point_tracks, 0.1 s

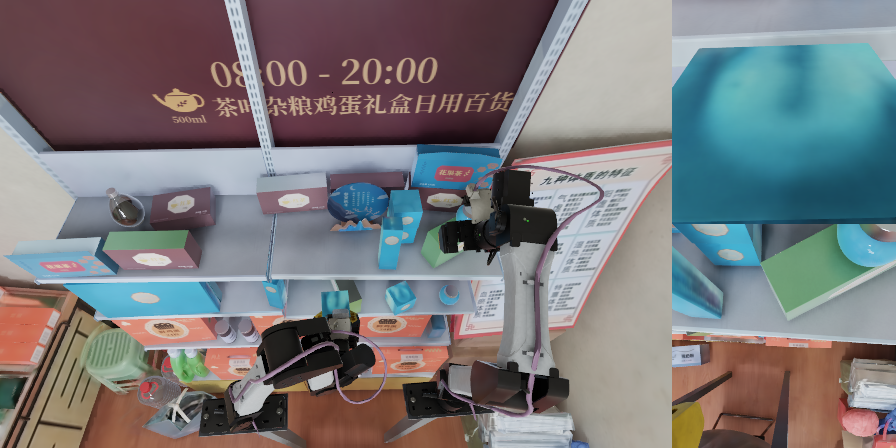R 296 33 792, -2 13 99, 100 -8 3, 94. L -1 254 1003, -7 -67 74, 100 -5 6, 69. Camera 1244, -2 -56 -83
0: (494.7, 233.3, 0.673)
1: (444.2, 240.8, 0.790)
2: (495.3, 236.7, 0.793)
10: (338.9, 355.2, 0.915)
11: (351.3, 313.9, 1.006)
12: (319.5, 315.9, 1.001)

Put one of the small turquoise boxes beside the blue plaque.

10: (323.1, 346.1, 0.872)
11: (336.6, 304.4, 0.962)
12: (309.2, 305.6, 0.962)
